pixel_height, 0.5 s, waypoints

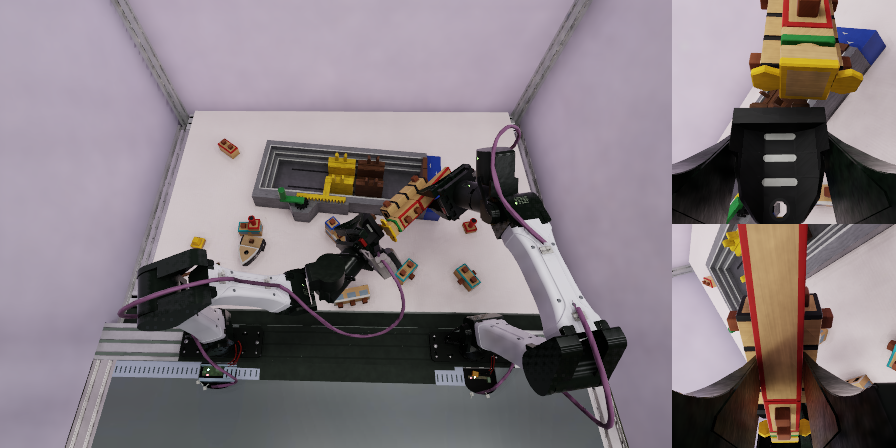R 200 707 458, -35 67 65, 50 72 -48, 31. L 63 738 393, 63 2 78, 54 71 -46, 63. Camera 935, -1 88 48, 100 2 0

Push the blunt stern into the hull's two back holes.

R427196228500501499469 L372232181500502506459
